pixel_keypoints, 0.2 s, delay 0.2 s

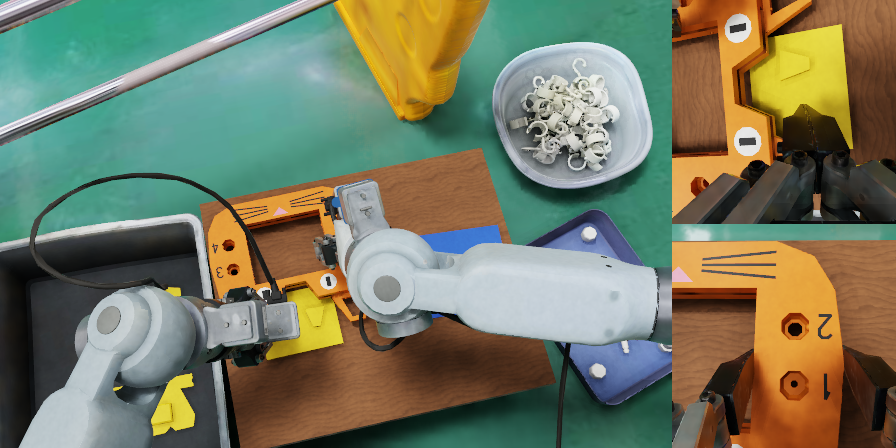R 12 15 1068, -15 -12 98, 96 -26 11, 55. L -68 128 996, 39 7 92, 15 98 -14, 0. Camera 1193, 0 -35 -94

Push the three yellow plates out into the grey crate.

R548529502509519503550502501 L390641502441653500439631501
